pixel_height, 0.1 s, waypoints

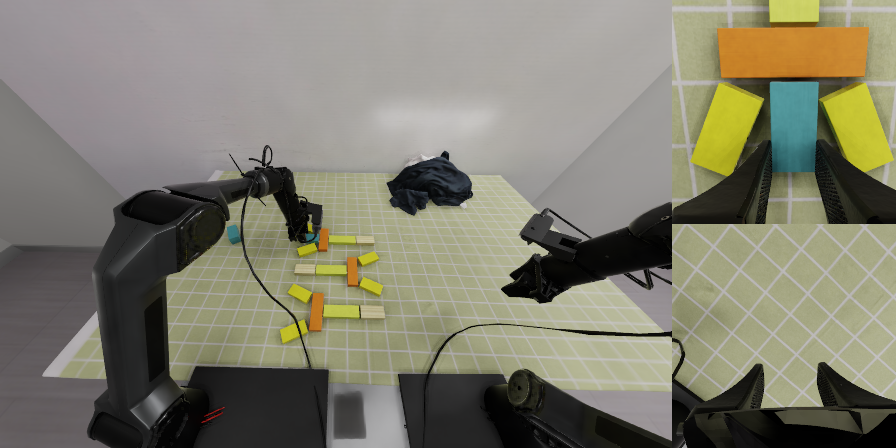R 394 387 188, -16 97 18, 76 1 65, 45. L -102 481 397, 17 99 -1, -3 -1 -100, 28. Camera 504, 1 73 68, 100 -1 0

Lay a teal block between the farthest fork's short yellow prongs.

R514283117500500500501 L304236019501500500472
